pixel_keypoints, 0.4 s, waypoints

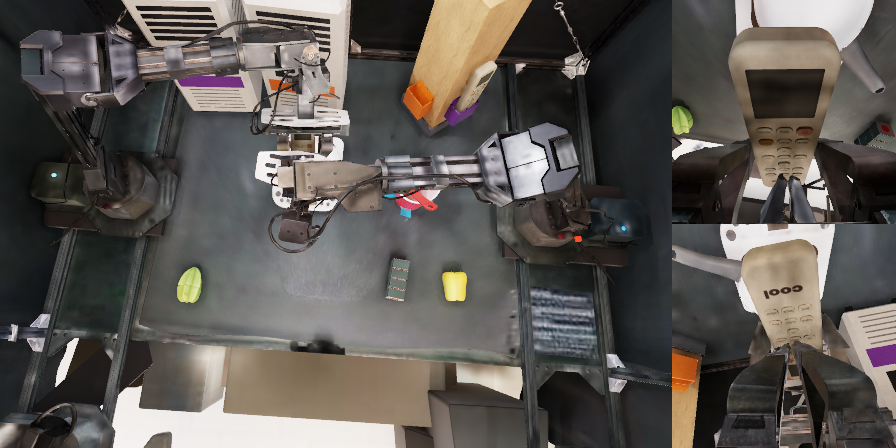R -56 -105 704, -7 -21 98, -98 -19 -11, 0. L -61 -108 735, -7 68 73, 99 -3 12, 45. Camera 873, 1 -26 -97

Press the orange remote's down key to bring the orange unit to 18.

R468425516474418513463414513 L469331501473415498463415505
